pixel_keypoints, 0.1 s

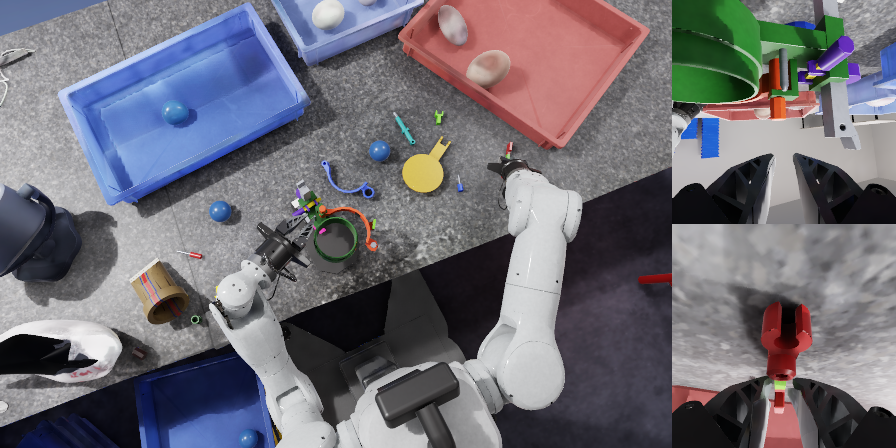R 525 -203 1325, 13 -50 86, -98 -18 5, 17. L -69 -11 1049, 56 -65 51, -79 -61 9, 13. Camera 1257, 0 -24 -97

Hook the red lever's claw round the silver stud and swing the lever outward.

R680423504675401503666399503 L440544500467488500476498500
